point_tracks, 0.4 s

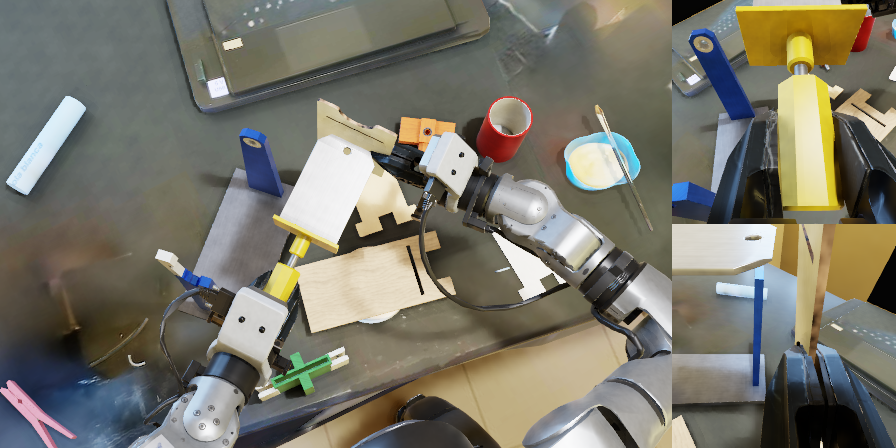R 49 -79 851, -88 -38 27, 43 -89 15, 3. L -57 64 779, 35 -68 64, 90 44 -3, 26. Camera 979, 0 -30 -95
0: (480.6, 193.1, 0.818)
1: (375.6, 162.1, 0.849)
2: (384.2, 144.1, 0.852)
10: (227.9, 382.9, 0.702)
11: (300.6, 296.9, 0.778)
12: (260.1, 277.1, 0.780)

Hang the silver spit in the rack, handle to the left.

0: (477.7, 204.7, 0.821)
1: (373.7, 171.6, 0.851)
2: (381.4, 155.9, 0.854)
10: (227.7, 382.8, 0.702)
11: (289.1, 291.3, 0.779)
12: (271.5, 282.7, 0.779)
